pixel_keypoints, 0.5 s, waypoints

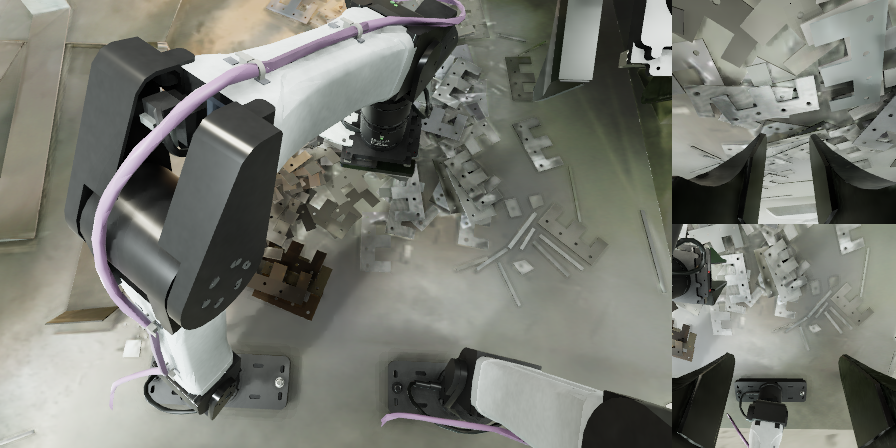R 221 -117 298, 4 -15 99, 100 4 -4, 87. L 101 -92 551, 6 26 96, 18 -95 25, 35. Camera 564, -2 -33 -95

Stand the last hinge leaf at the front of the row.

R892207499 L572358492561402494556453483
